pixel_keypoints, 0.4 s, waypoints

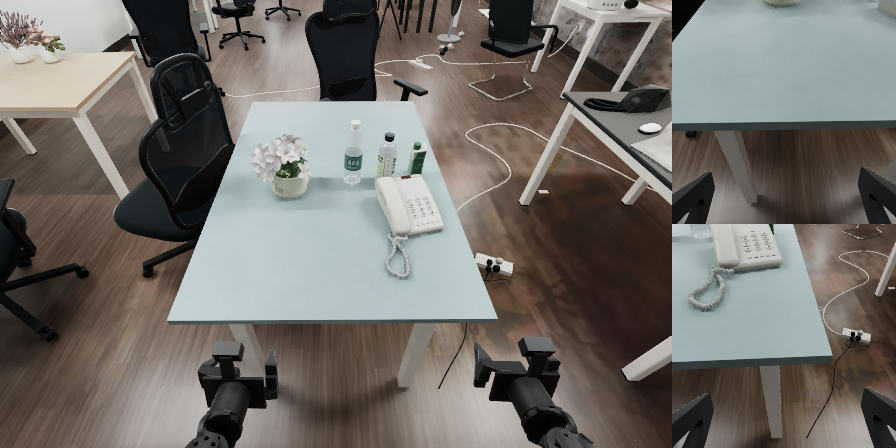R 320 241 640, 3 -40 91, 100 2 -3, 90. L -169 255 645, 3 -36 93, 100 0 -4, 89. Base. Camera 734, 0 -71 -70

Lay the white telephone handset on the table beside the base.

R696769500637685500691687500 L393777500 B520500516
